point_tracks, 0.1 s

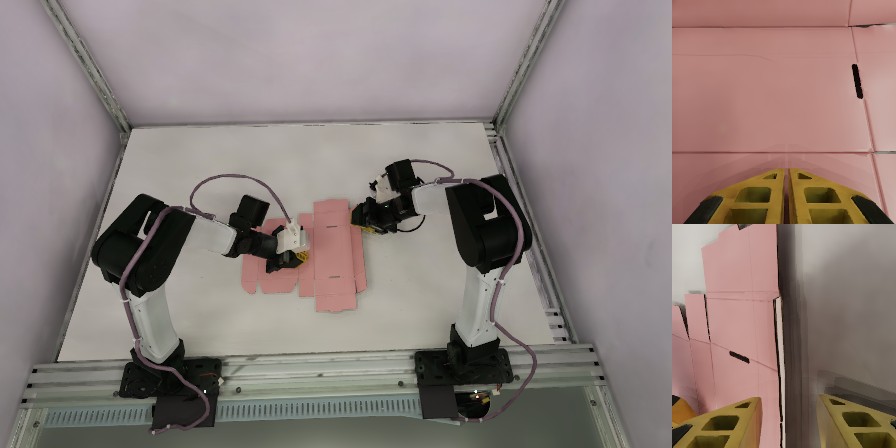R 58 1 1029, -65 26 71, 76 30 58, 26. L -79 85 984, 78 29 55, 5 85 -53, 0. Camera 900, 1 -53 -85
0: (393.1, 211.4, 0.943)
1: (351.8, 221.8, 1.016)
2: (364.6, 227.1, 1.042)
10: (261.4, 245.3, 0.918)
11: (304.3, 261.8, 0.979)
12: (304.2, 254.6, 0.989)

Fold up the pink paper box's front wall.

0: (395.0, 213.8, 0.936)
1: (352.9, 229.8, 1.000)
2: (365.8, 235.4, 1.026)
10: (260.0, 248.2, 0.924)
11: (302.4, 265.0, 0.985)
12: (302.4, 257.9, 0.995)
